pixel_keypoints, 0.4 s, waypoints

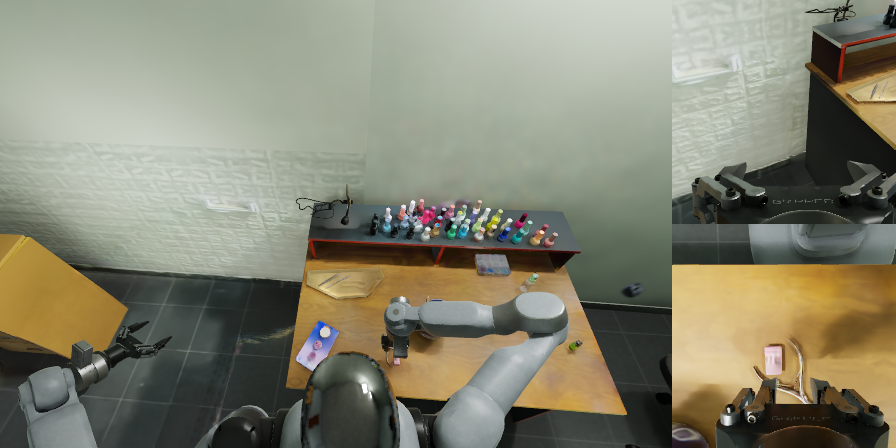R 203 462 1169, 3 63 77, -100 -5 8, 34. L -556 331 1021, 41 -22 89, 88 35 -32, 102. Camera 1272, -3 -62 -78

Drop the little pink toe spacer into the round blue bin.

R565677499567694501555694499
